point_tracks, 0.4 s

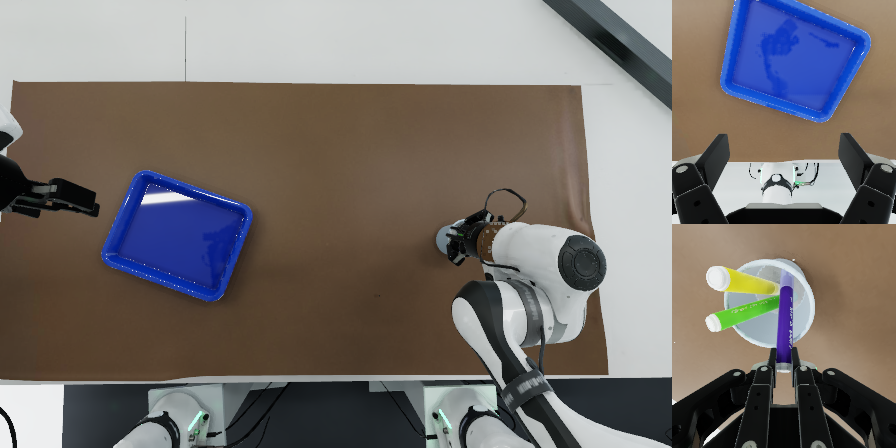R 275 22 749, -11 -8 99, -59 81 0, 17. L -418 -19 501, -2 24 97, 100 0 2, 87. Camera 870, 3 -10 -99
0: (482.5, 240.2, 0.630)
1: (458.3, 227.2, 0.749)
2: (449.0, 239.9, 0.749)
10: (-11.0, 183.9, 0.384)
11: (103.2, 211.8, 0.502)
12: (33.5, 212.1, 0.500)

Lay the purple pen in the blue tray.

0: (493.6, 228.7, 0.515)
1: (460.5, 218.9, 0.634)
2: (454.6, 227.2, 0.634)
